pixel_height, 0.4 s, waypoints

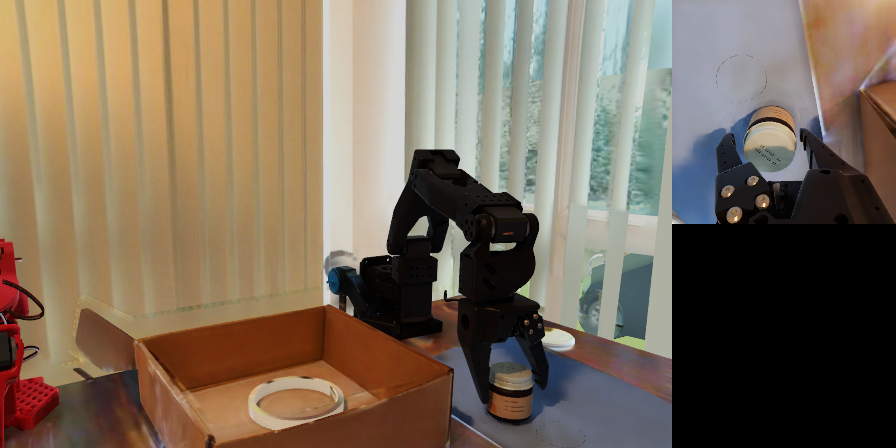R 157 234 492, 0 100 0, -97 0 -26, 53. Camera 265, 0 16 99, 100 -1 0

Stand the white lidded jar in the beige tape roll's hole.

R504388031499499500447
